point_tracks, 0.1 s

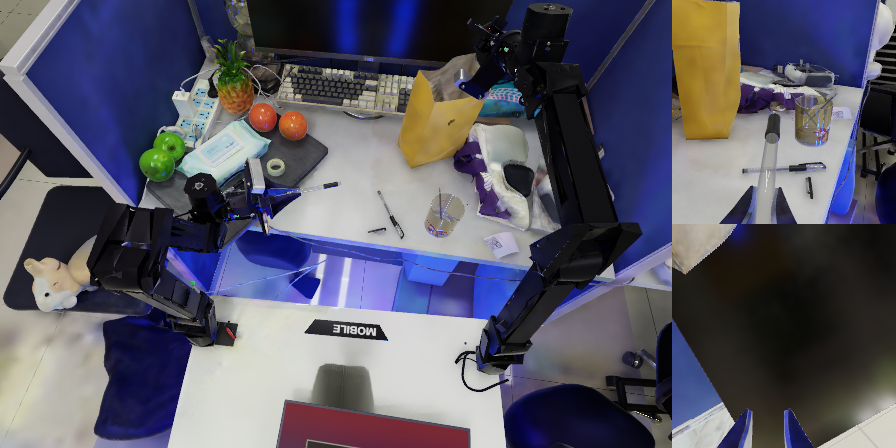R 296 -370 765, -11 -67 73, -87 -30 -40, 15. L -89 -67 849, 97 -21 12, 24 85 -47, 8. Camera 894, 1 -47 -88
0: (517.0, 54.0, 0.677)
1: (496.1, 35.9, 0.772)
2: (483.0, 26.9, 0.758)
10: (238.0, 204.0, 0.834)
11: (295.5, 198.0, 0.842)
12: (292.9, 187.2, 0.855)

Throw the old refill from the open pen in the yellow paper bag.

0: (516.9, 54.0, 0.677)
1: (496.2, 36.1, 0.772)
2: (482.8, 26.8, 0.758)
10: (238.0, 204.1, 0.834)
11: (295.1, 196.4, 0.844)
12: (293.3, 188.8, 0.853)
